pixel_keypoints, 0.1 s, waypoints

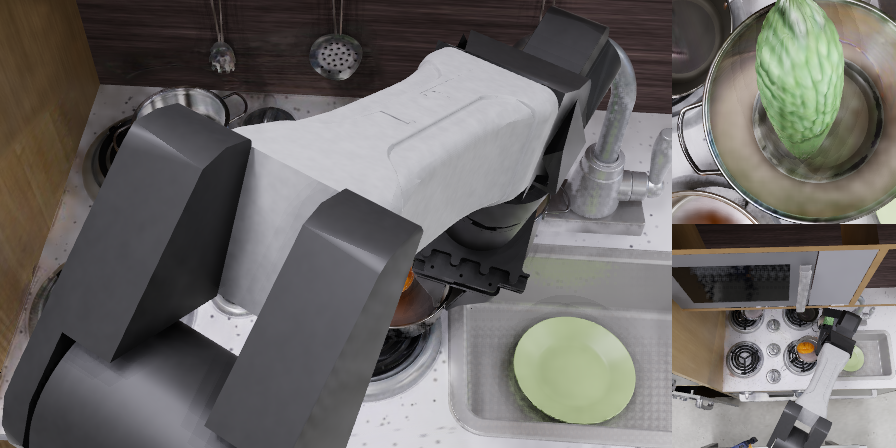R 82 56 669, -2 28 96, 96 29 -6, 5. Camera 607, 0 -61 -80

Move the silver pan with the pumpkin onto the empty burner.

R635557504597607503622618504
